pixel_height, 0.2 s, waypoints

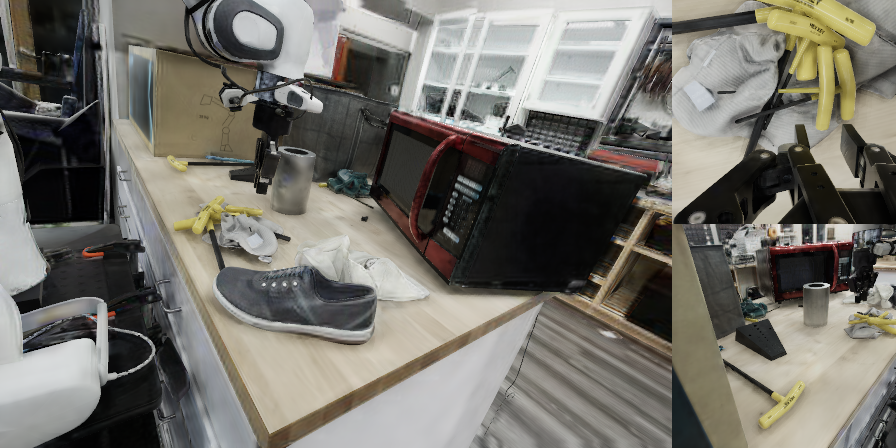R -121 214 663, -7 100 -4, -35 1 94, 30. Camera 313, 7 38 92, 98 -19 0

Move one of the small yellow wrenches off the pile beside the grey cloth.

R264191086502511501499
